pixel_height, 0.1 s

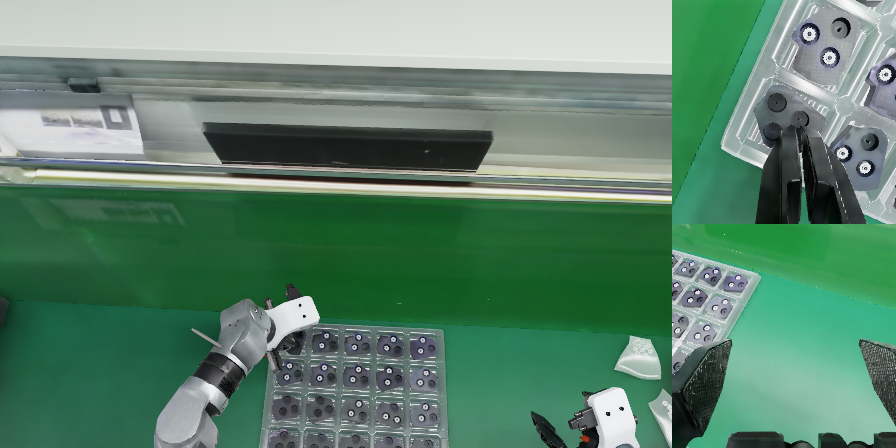R 317 857 188, -32 60 74, 94 8 34, 82. L -81 988 328, 34 93 12, 38 -2 -92, 2. Camera 1013, 0 87 50, 100 1 0

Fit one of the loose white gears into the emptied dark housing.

R562408157 L283340040500504499524
